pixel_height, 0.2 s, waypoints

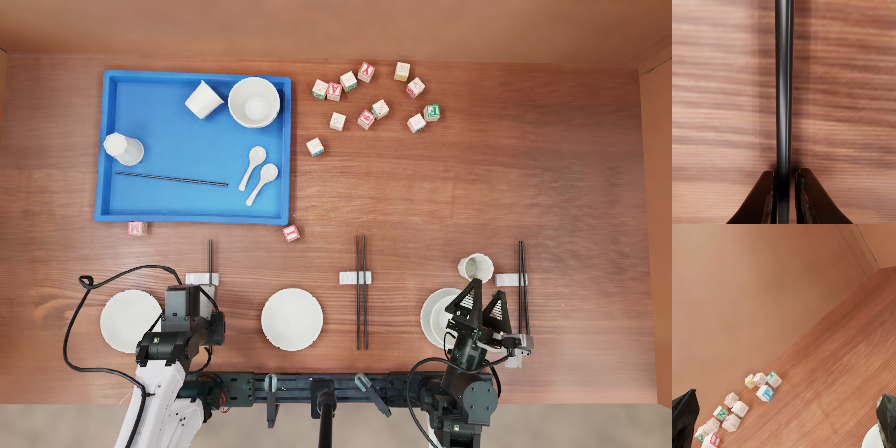R 305 739 -67, 35 -1 94, 73 63 -26, 91. L -261 927 -148, 0 100 2, 100 0 1, 10. Camera 940, 3 100 8, 100 -3 0

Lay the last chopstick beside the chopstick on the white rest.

R489293201500500500500 L208316029508500501499
